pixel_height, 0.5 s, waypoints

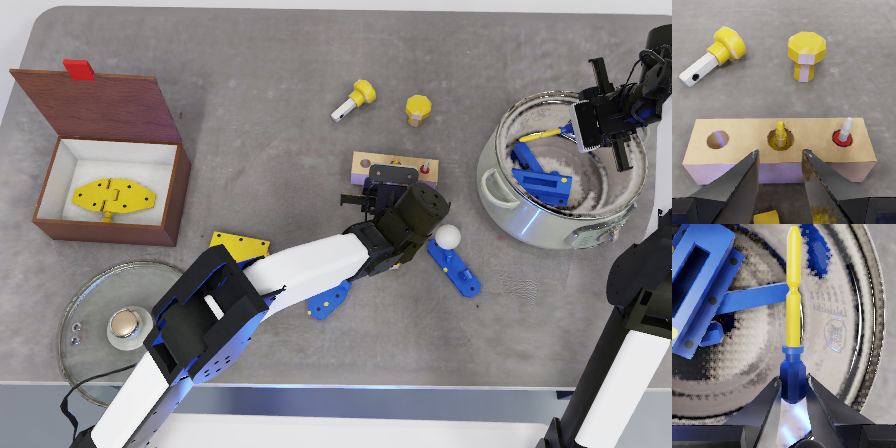R 388 732 500, -19 91 36, -24 -40 89, 15. L 105 805 446, 10 50 86, 99 0 -12, 26. Camera 882, 1 91 41, 100 -1 0

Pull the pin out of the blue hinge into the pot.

R569137112500498502485 L395178078500500500499
